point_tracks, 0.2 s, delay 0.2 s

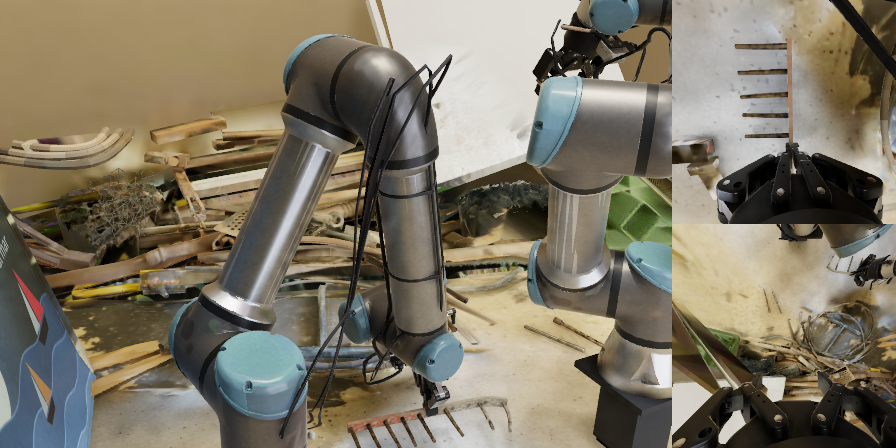R 434 -258 1530, -19 64 74, -91 17 -38, 87. L 175 339 1441, 10 87 49, -30 -44 85, 6. Camera 938, 0 -92 -40
0: (583.1, 42.7, 1.441)
1: (578.4, 89.8, 1.550)
2: (534.7, 95.4, 1.509)
10: (427.7, 356.8, 1.382)
11: (428.0, 403.1, 1.451)
12: (433.6, 412.1, 1.430)

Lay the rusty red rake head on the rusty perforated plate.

10: (428.9, 340.4, 1.368)
11: (429.8, 388.8, 1.436)
12: (434.2, 395.6, 1.419)
